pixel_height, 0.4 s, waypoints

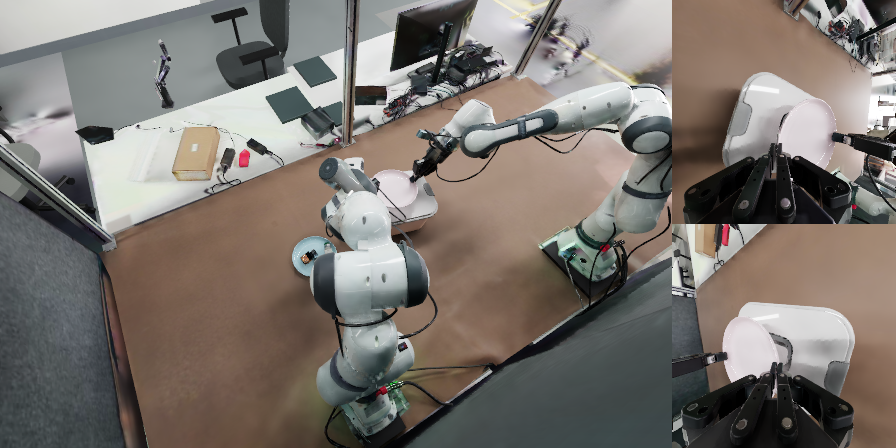R 304 1010 813, -50 84 -22, 76 55 34, 3. L 140 1010 725, 46 83 31, 69 -55 47, 4. Camera 1243, 0 86 52, 100 0 0

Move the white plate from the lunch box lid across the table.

R414180233500500500541 L375197236500500499496
